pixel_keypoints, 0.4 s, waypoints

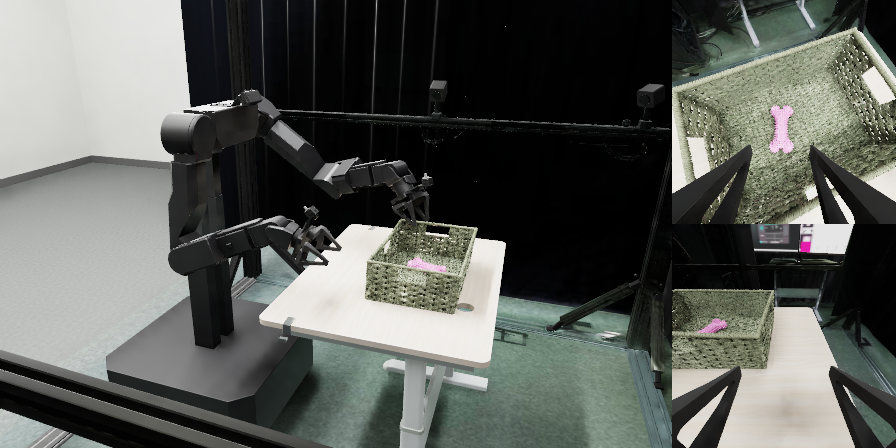R -14 83 1366, 89 41 -20, -34 32 -88, 99. L 257 -12 1547, 42 90 -12, -70 24 -67, 63. Camera 693, 0 -94 -34

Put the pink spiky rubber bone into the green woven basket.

R457518500502534500487558500 L565444503573501501591490505
